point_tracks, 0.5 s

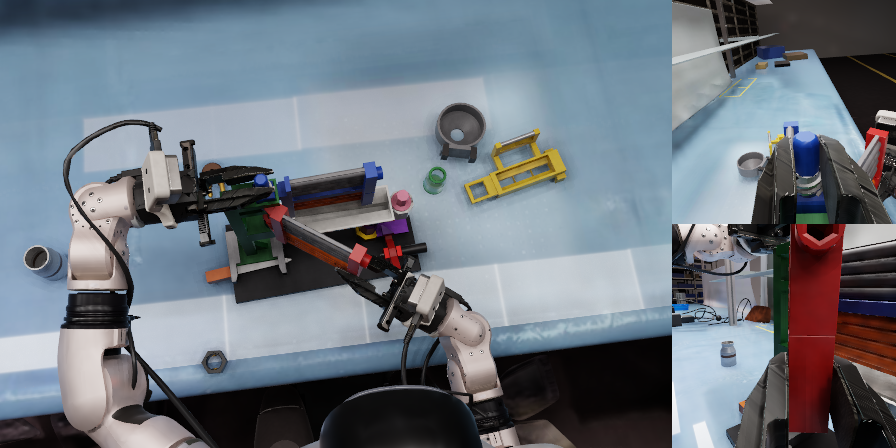R 16 50 811, -85 -51 -14, 47 -85 25, 19. L -81 -45 709, 99 -17 4, 17 95 -26, 14. Camera 952, 0 -28 -96
0: (429.1, 312.4, 0.828)
1: (341.4, 278.4, 0.807)
2: (356.0, 251.1, 0.816)
10: (150.9, 200.9, 0.705)
11: (263.7, 197.5, 0.705)
12: (259.3, 168.1, 0.714)

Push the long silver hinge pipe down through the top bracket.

0: (429.0, 312.5, 0.828)
1: (345.0, 271.7, 0.809)
2: (352.5, 257.7, 0.814)
10: (151.1, 200.7, 0.705)
11: (264.9, 204.1, 0.705)
12: (258.4, 161.4, 0.718)
